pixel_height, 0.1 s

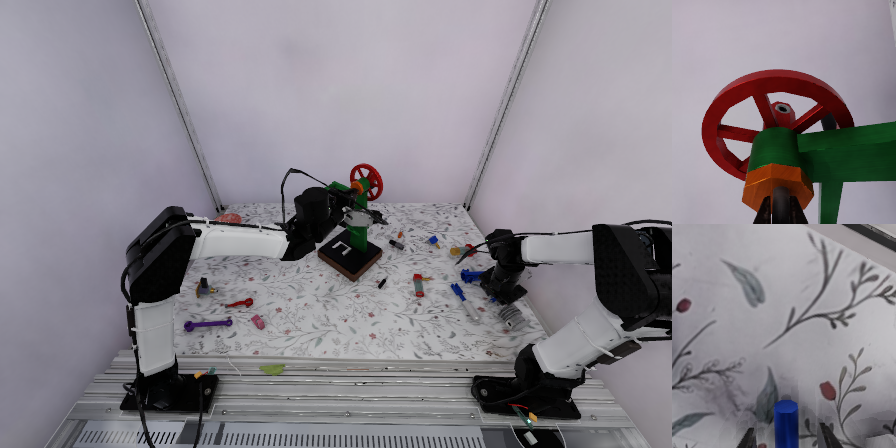R 472 649 424, 24 96 12, 42 1 -91, 32. L 43 368 584, 53 -3 84, -8 99 9, 9. Camera 666, -1 64 77, 100 2 0

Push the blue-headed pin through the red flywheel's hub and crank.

R494298015500498501501 L354193299501502500491
